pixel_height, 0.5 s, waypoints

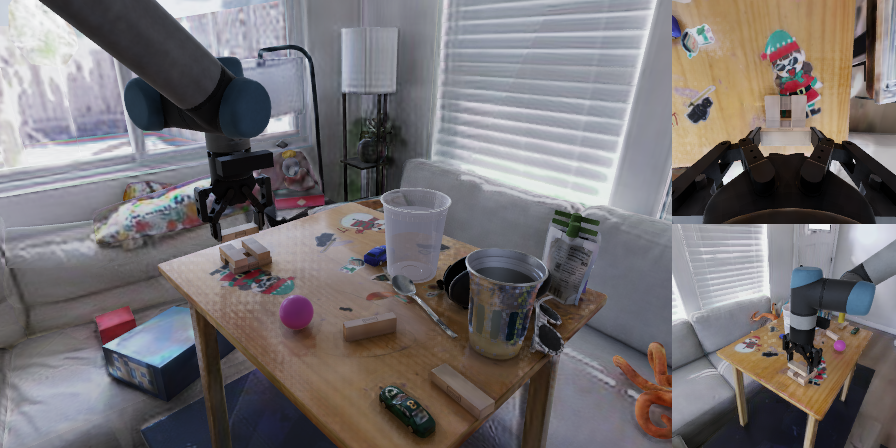R -188 326 752, 0 100 1, -82 1 -57, 72. Camera 388, -1 39 92, 100 2 0

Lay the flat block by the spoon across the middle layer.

R239238045499500500460
